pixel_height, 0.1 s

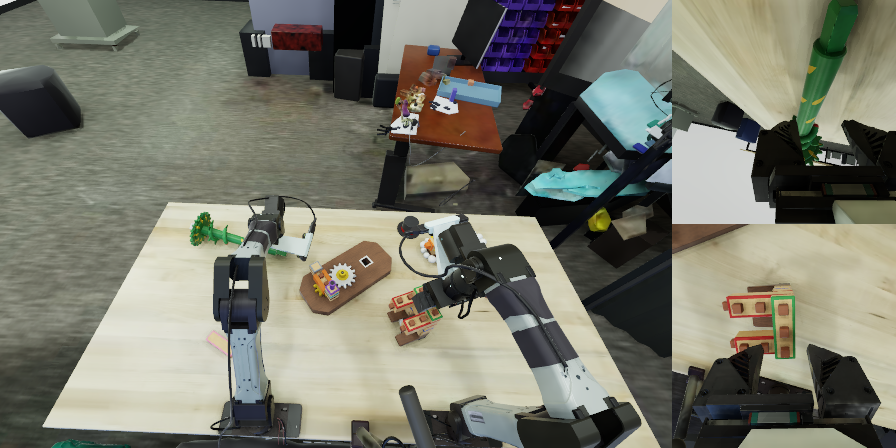R 264 670 290, -6 98 18, 95 0 32, 57. L -270 799 559, -53 79 32, -24 23 -94, 57. Camera 865, 2 78 63, 100 -2 0

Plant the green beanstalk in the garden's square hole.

R435302203503500501501 L251241071501500508501
